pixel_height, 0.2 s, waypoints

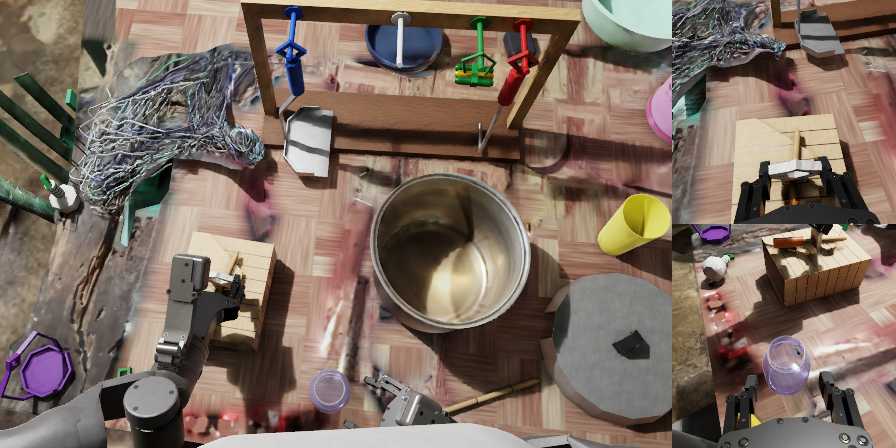R 38 866 53, -79 47 39, 44 0 90, 59. L -174 844 229, 12 59 80, 99 0 -15, 46. Camera 967, 0 94 35, 100 0 0

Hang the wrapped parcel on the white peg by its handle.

R362404101500500500501 L215268153501501500455
